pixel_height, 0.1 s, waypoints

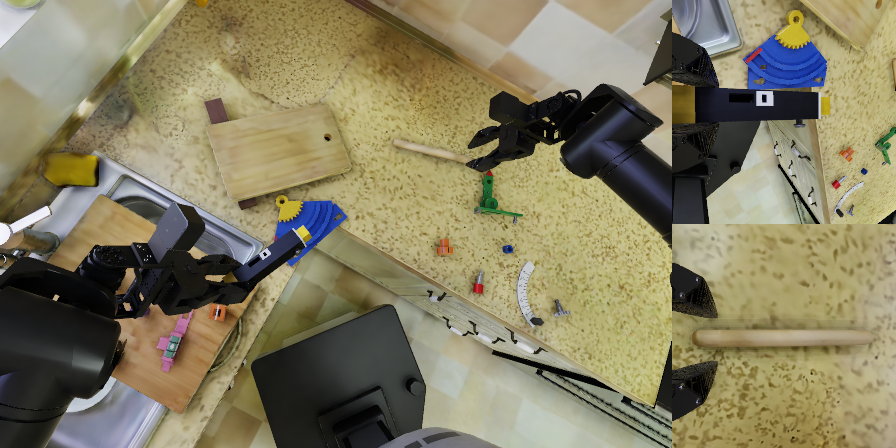R 454 762 340, -25 97 7, 19 -2 98, 44. L -73 648 26, 63 77 8, 55 -38 -74, 32. Camera 799, 14 97 19, 99 -14 0

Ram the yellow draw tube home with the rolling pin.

R468157032500500500499 L246277152500501500468
